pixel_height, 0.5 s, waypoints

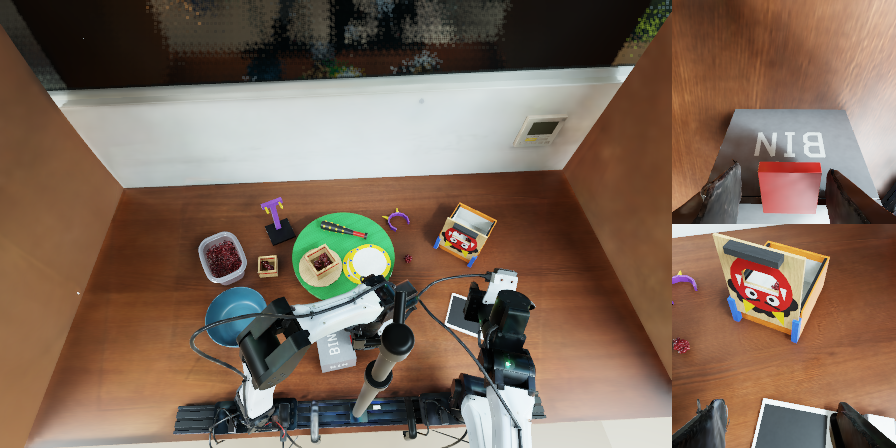R 336 805 347, 19 52 83, 98 -1 -22, 47. L 39 923 270, -18 98 -1, 19 2 -98, 43. Camera 1012, -1 83 55, 100 2 0

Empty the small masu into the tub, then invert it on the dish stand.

R483289209500499500501 L358338089498500499501
